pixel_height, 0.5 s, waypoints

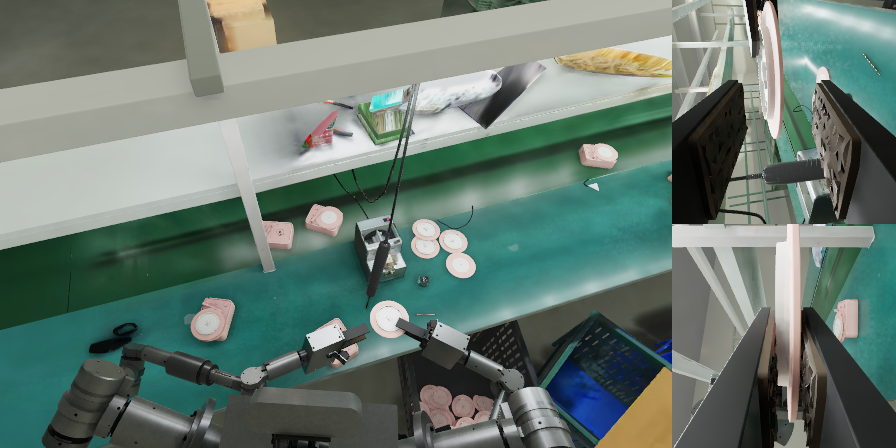R 175 1021 383, -88 0 48, 0 100 -1, 7. L 68 1015 360, 88 21 44, -18 98 -10, 29. Camera 1263, 0 82 57, 100 0 0

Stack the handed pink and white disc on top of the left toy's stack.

R401325243500500500498 L370330245505499490501
